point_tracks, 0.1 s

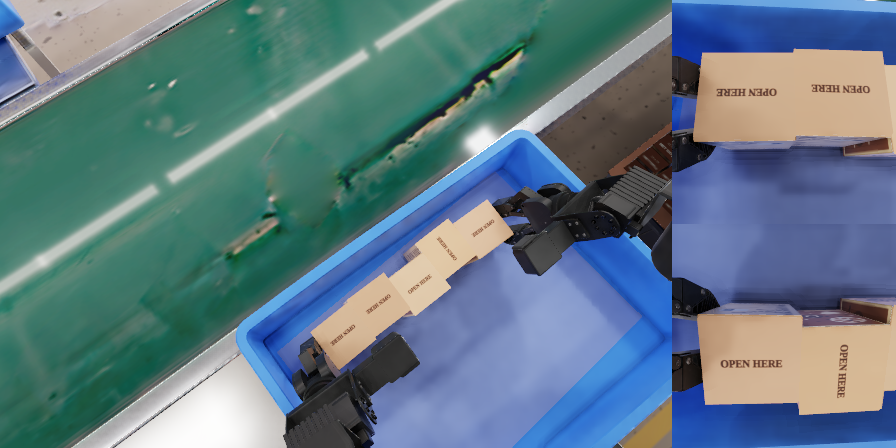R 274 -5 820, -34 11 94, -55 -83 -10, 29. L -24 209 753, -7 -7 99, 58 81 10, 30. Camera 844, 0 -30 -95
0: (545.7, 211.7, 0.708)
1: (501.0, 232.7, 0.823)
2: (486.5, 209.6, 0.818)
10: (324.6, 386.2, 0.633)
11: (329.8, 367.0, 0.755)
12: (311.7, 342.7, 0.750)

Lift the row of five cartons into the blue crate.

0: (539.5, 220.4, 0.705)
1: (493.8, 241.8, 0.818)
2: (478.9, 219.6, 0.813)
10: (337.3, 380.5, 0.636)
11: (342.9, 360.2, 0.758)
12: (326.2, 336.1, 0.753)
